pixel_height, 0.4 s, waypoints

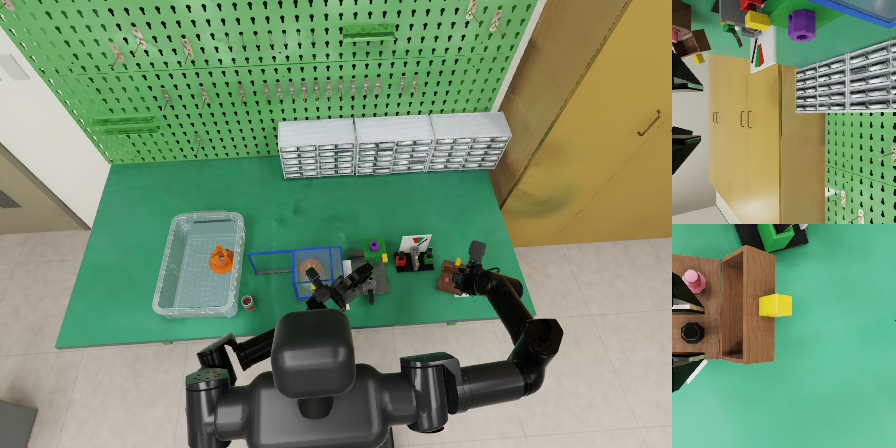R 451 1330 579, 12 92 38, 96 0 -29, 29. L 96 1195 561, 75 1 66, 0 -100 1, 34. Camera 1425, -1 85 53, 100 1 0

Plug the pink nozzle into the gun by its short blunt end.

R449278104501500500501 L368270229500500500501
